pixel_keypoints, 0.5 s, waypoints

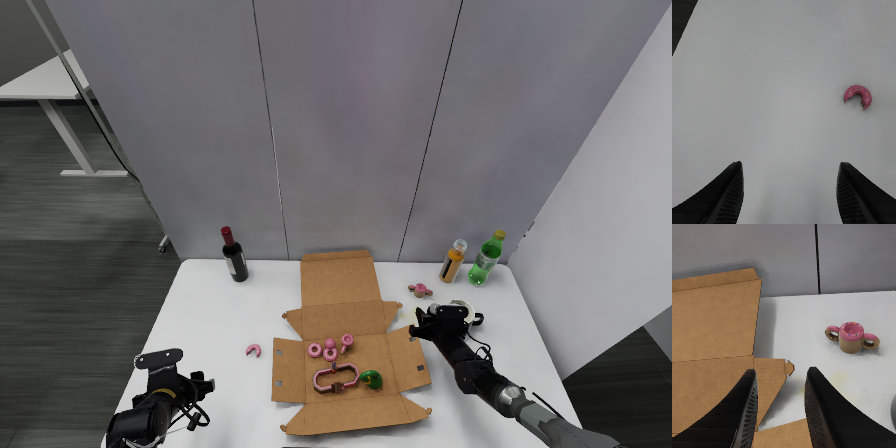R 231 230 839, -22 -33 92, 97 4 24, 25. L -320 336 690, -13 16 98, 98 -14 16, 52. Camera 945, 1 -71 -71

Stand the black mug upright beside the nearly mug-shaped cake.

R654635586620631582631623580 L330766500367729499336739501
